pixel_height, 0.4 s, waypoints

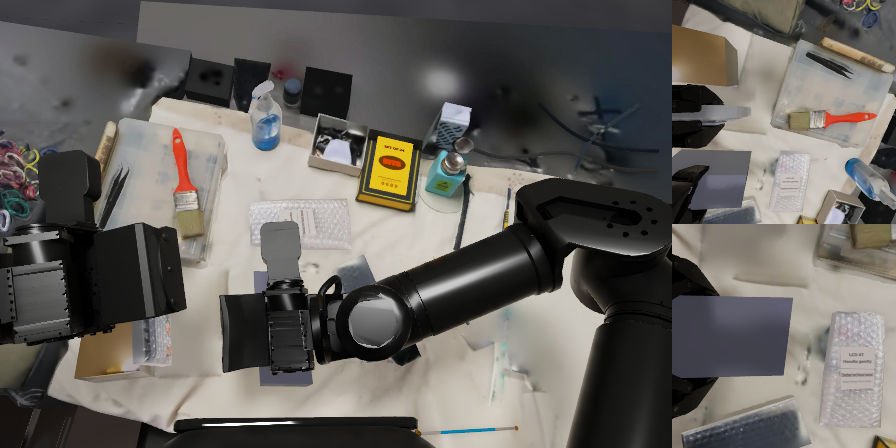R 15 757 107, -2 99 13, 99 0 12, 69. L -158 638 140, 12 96 24, 97 -17 16, 13. Camera 846, 12 93 34, 99 -13 0

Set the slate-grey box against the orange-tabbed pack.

R282327082501500499459 L146285208500500500487
